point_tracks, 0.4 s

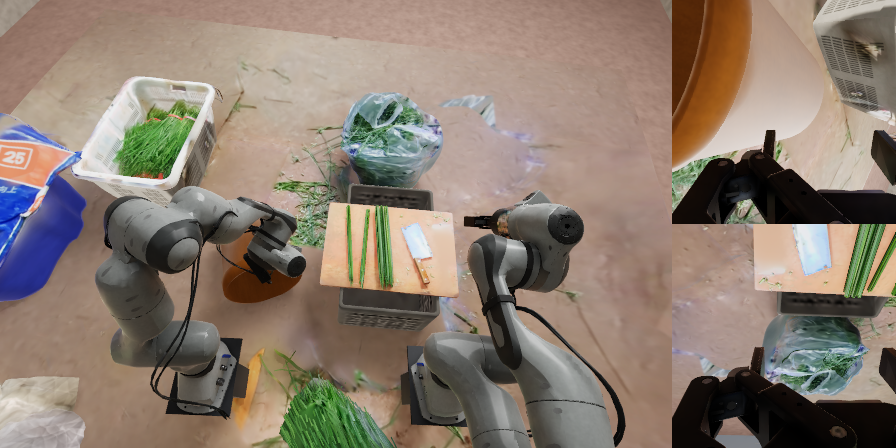R 416 -5 966, -1 -2 100, -100 -5 -2, 87. L -291 64 1318, -51 -19 84, -42 -79 -44, 73. Camera 1638, 2 -48 -88
0: (505.3, 223.1, 0.846)
1: (502.5, 223.2, 0.967)
2: (464.8, 221.3, 0.965)
10: (271.4, 248.5, 1.217)
11: (253.9, 231.1, 1.297)
12: (266.5, 249.7, 1.338)

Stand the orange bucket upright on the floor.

10: (279.2, 266.1, 1.245)
11: (261.9, 244.6, 1.316)
12: (269.9, 263.7, 1.361)
